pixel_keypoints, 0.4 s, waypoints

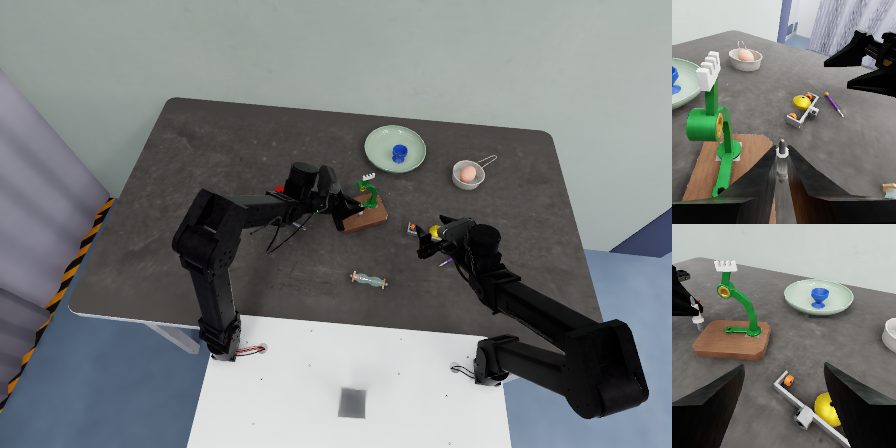R 239 2 927, -39 -52 76, 91 -34 24, 70. L 59 -43 963, 90 7 43, 24 74 -63, 9. Camera 911, 1 -52 -86

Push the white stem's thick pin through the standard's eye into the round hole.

R631532509582510505606487508 L477465538519468543517461535
